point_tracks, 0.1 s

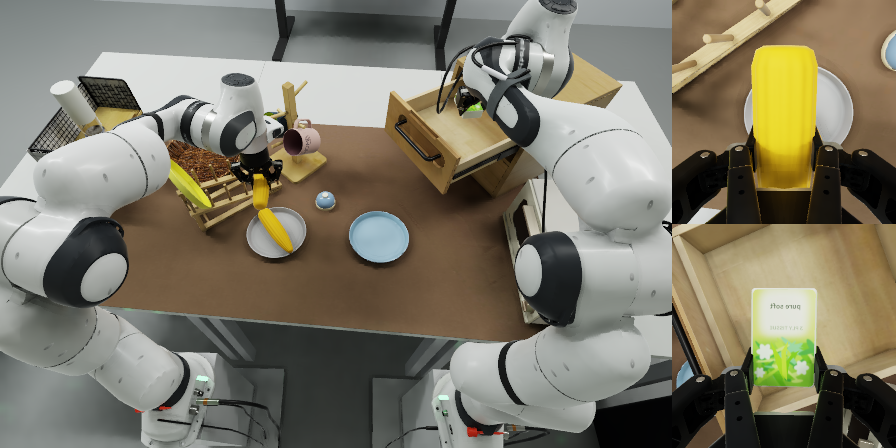R 353 -298 952, -9 23 97, 99 -9 11, 50. L -213 -108 1045, -2 57 82, 100 -5 6, 42. Camera 998, 0 -54 -84
0: (494.3, 82.3, 0.836)
1: (458.3, 111.1, 0.948)
2: (483.7, 109.5, 0.956)
10: (254.6, 156.1, 0.946)
11: (272.6, 185.7, 1.047)
12: (250.7, 186.7, 1.043)

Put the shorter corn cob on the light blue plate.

0: (494.3, 82.2, 0.836)
1: (465.5, 110.5, 0.950)
2: (476.4, 109.9, 0.954)
10: (270.3, 164.7, 0.941)
11: (280.3, 193.6, 1.041)
12: (273.0, 192.9, 1.042)
